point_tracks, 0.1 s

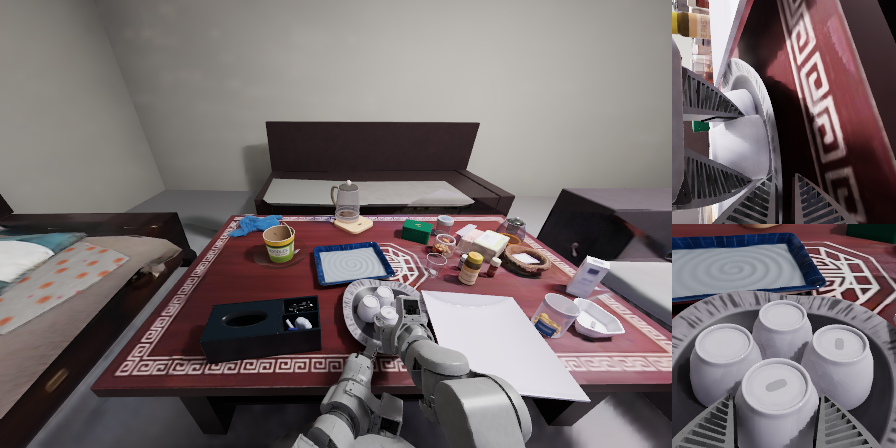R 154 281 666, -1 16 99, 100 2 1, 62. L 101 332 613, 38 -3 92, -19 97 12, 11. Base. Camera 624, 1 -87 -50
0: (401.1, 333.7, 0.548)
1: (375.1, 320.4, 0.666)
2: (403.1, 320.9, 0.667)
10: (361.1, 377.6, 0.502)
11: (372.6, 353.6, 0.615)
12: (375.1, 343.0, 0.611)
base: (0.000, 0.000, 0.000)

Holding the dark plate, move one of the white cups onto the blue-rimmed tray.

0: (403.3, 327.4, 0.530)
1: (377.0, 313.3, 0.648)
2: (404.3, 313.7, 0.649)
10: (361.1, 377.7, 0.502)
11: (372.8, 352.7, 0.615)
12: (374.9, 343.9, 0.612)
